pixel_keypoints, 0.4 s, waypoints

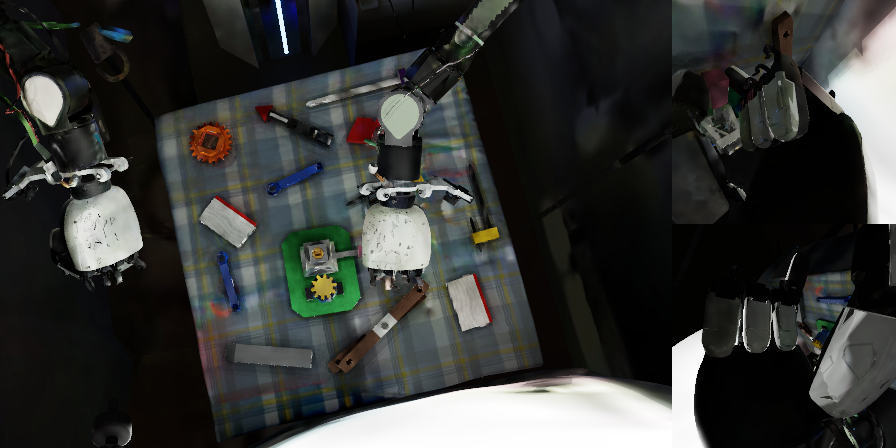R -330 25 988, -3 12 99, -38 -92 10, 47, tips 38 112 73, 40 40 80, 22 77 8, 37 76 -6, 51 75 -20. L 68 37 1099, -50 26 83, 15 97 -21, 16, tips 45 -89 66, 42 -45 68, 27 -70 9, 41 -69 -5, 55 -66 -17. Camera 1104, 0 -20 -98

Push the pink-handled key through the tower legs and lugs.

R226514500265565500247491500t500499500i500500500 L584508499538548500536529497t500499500i500501500
